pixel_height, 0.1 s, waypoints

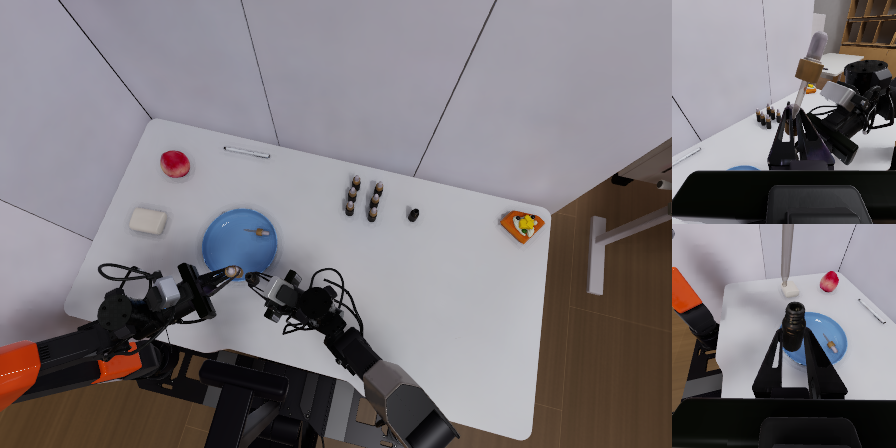R -169 819 140, -86 21 46, 47 0 88, 21. L -187 709 138, 87 -5 48, 48 1 -88, 5. Camera 1021, 0 95 31, 100 0 0

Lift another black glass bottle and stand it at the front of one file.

R253283206501499501479 L234272311500501500495
